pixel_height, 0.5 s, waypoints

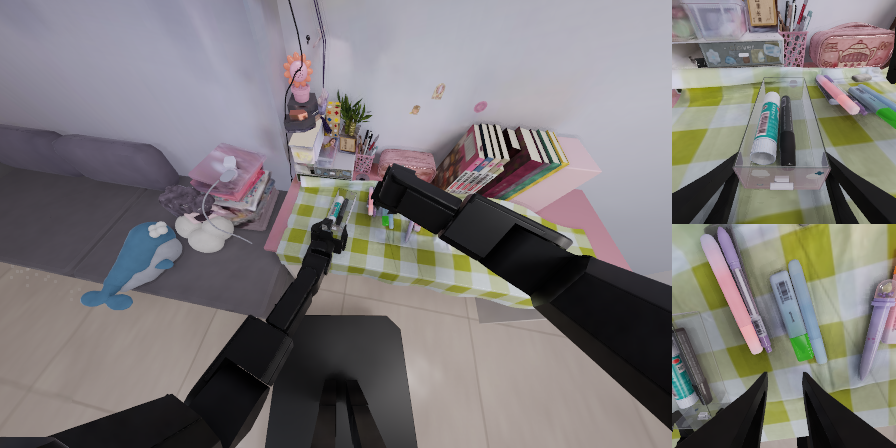R 162 518 362, 1 99 13, 90 5 -44, 31. L -4 562 327, 30 25 92, 95 0 -31, 71. Base. Camera 597, 0 86 51, 100 0 0

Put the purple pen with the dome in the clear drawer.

R412220065497511492499 L335225035500500500489
